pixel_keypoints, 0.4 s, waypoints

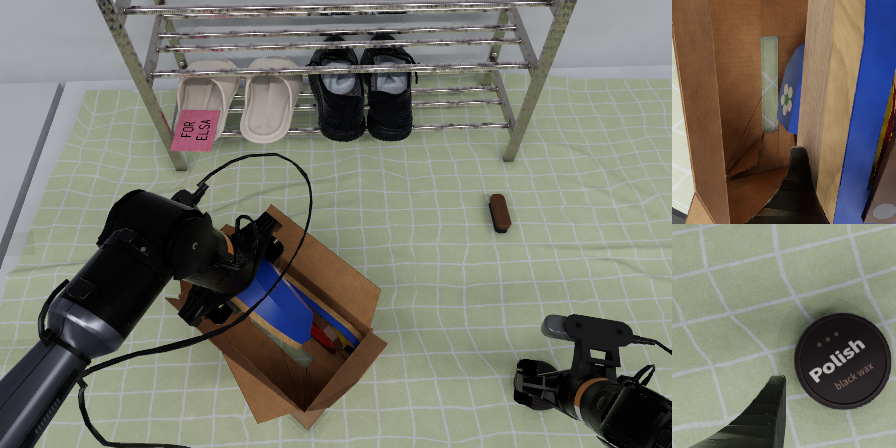R 300 210 682, 9 14 99, 98 15 -11, 93. L -102 70 626, 19 29 94, 63 -76 11, 63. Camera 777, 0 -54 -84

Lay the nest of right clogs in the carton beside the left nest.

R760759500681723499765746500 L401561606437600578414635573
